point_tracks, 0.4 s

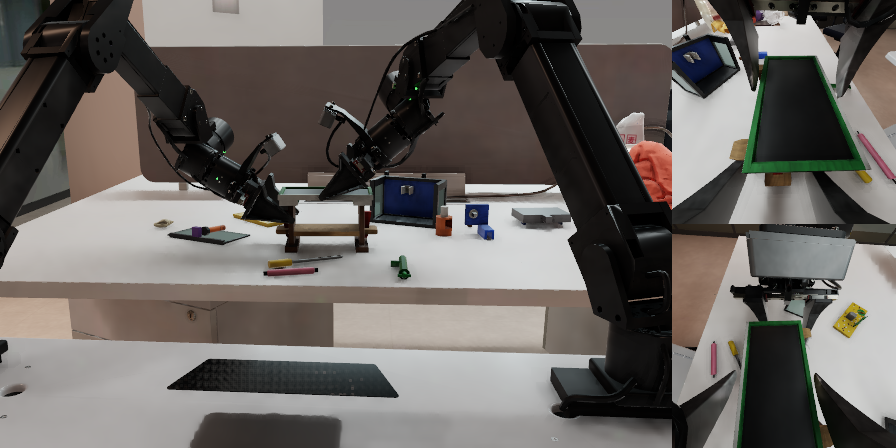R -9 -57 940, -75 61 24, 11 -23 97, 87. L -76 -18 973, 87 49 8, -4 24 -97, 56. Camera 264, 0 -97 -23
0: (389.6, 137.9, 0.912)
1: (325.8, 194.0, 0.889)
2: (334.0, 181.9, 0.992)
10: (223.3, 176.5, 0.964)
11: (285.9, 218.6, 0.936)
12: (291.6, 208.1, 1.010)

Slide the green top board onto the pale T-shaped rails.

0: (389.4, 141.2, 0.914)
1: (326.6, 198.1, 0.891)
2: (334.5, 185.9, 0.993)
10: (223.3, 176.5, 0.964)
11: (287.5, 215.6, 0.956)
12: (290.2, 210.8, 0.990)
